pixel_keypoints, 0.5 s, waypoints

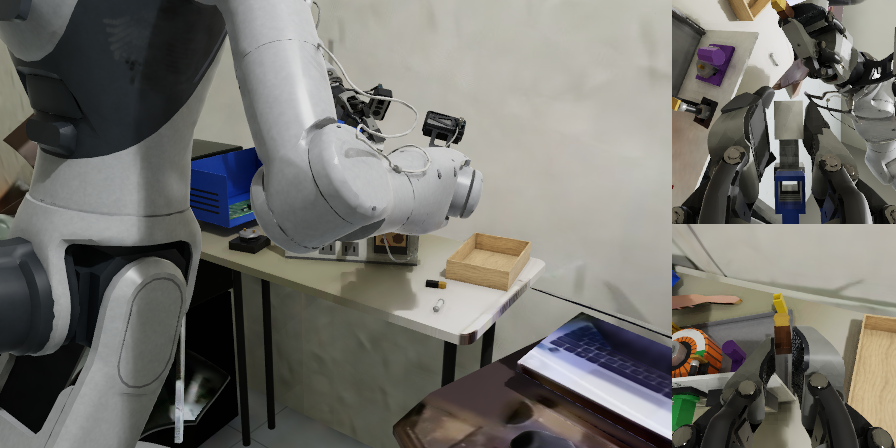R 178 -68 1086, 10 -7 99, 96 26 -8, 11. L 76 -154 1120, 60 73 -33, 29 -59 -76, 19. Camera 445, 0 -95 -32

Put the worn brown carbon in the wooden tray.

R651435546640468536651470535 L502318500541374506538385493
